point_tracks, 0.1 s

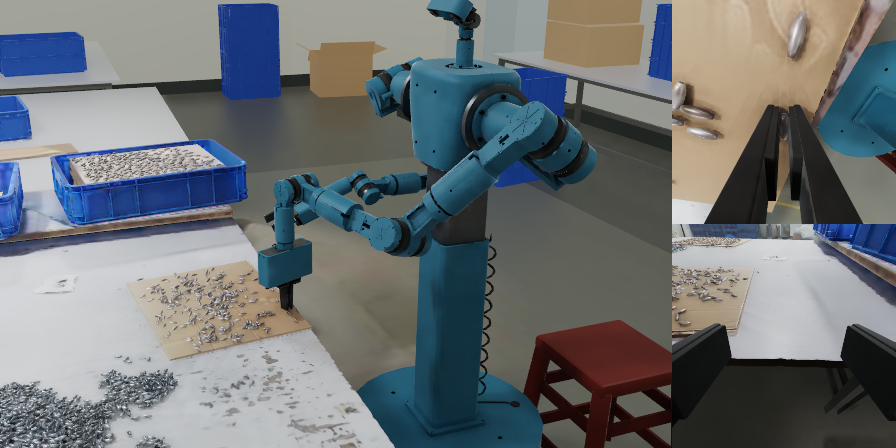R -190 -5 2300, -88 45 -18, -35 -34 87, 72. L -124 201 1927, 0 94 35, 74 -24 63, 5. Camera 861, 0 -94 -34
0: (308.0, 204.6, 2.322)
1: (277.2, 227.6, 2.260)
2: (268.6, 217.2, 2.340)
10: (285.5, 259.8, 1.884)
11: (290.6, 302.1, 1.935)
12: (282.7, 305.1, 1.919)

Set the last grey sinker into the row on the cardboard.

0: (307.9, 204.5, 2.322)
1: (277.1, 227.5, 2.260)
2: (268.5, 217.1, 2.340)
10: (284.9, 255.3, 1.881)
11: (289.3, 298.1, 1.929)
12: (283.0, 300.5, 1.917)
